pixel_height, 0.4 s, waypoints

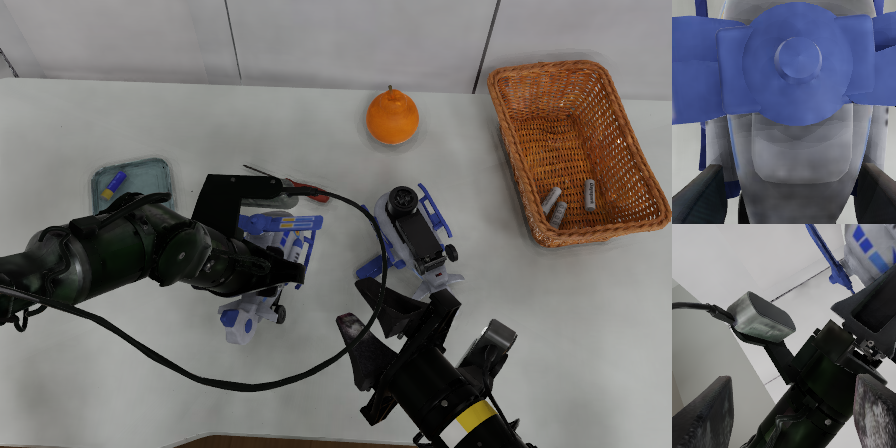R 23 526 200, -58 14 80, -34 85 -40, 45. L -94 637 281, 25 94 24, 96 -21 -19, 55. Camera 761, 0 88 48, 100 0 0

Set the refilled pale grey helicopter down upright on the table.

R360306234500500499501 L238281090516517522459
